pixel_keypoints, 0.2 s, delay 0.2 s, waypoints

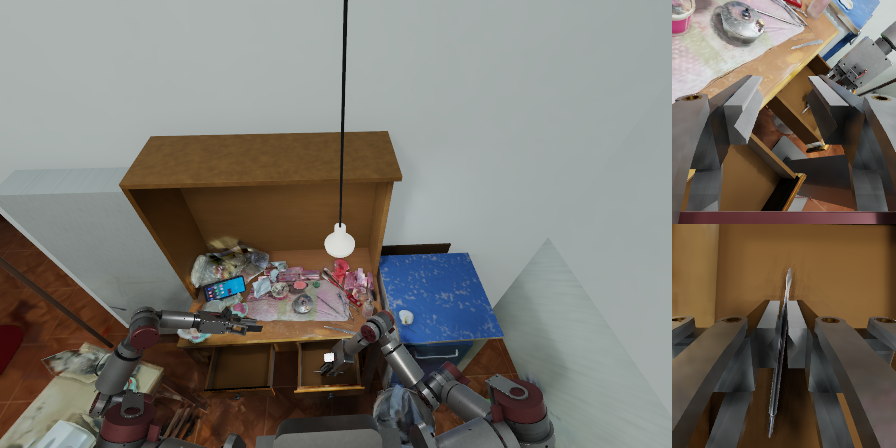R -46 569 1204, -44 64 63, -8 -72 69, 5. L -283 356 1088, 75 26 61, 59 17 -79, 35. Camera 1200, 1 -68 -73

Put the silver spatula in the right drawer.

R501702503489727498487710507 L387647500423657495416645503
